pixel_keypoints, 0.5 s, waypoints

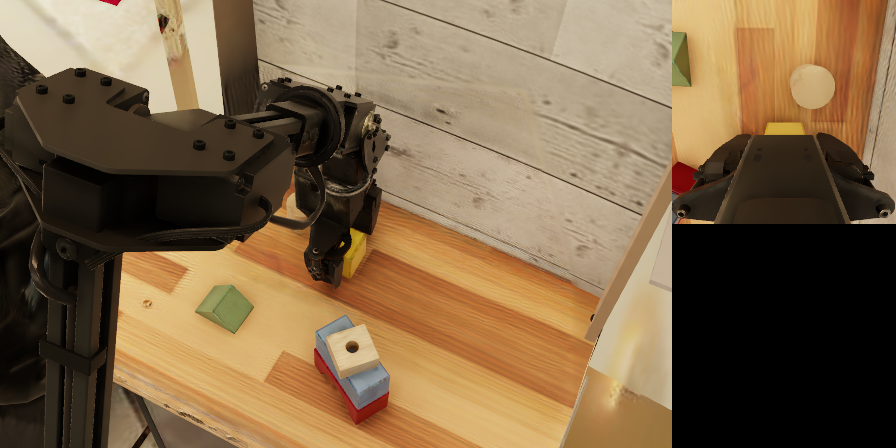R 7 19 728, 0 56 83, 46 -74 50, 50. Camera 636, 0 -56 -83

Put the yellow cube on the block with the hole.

R508399502497561512518508491
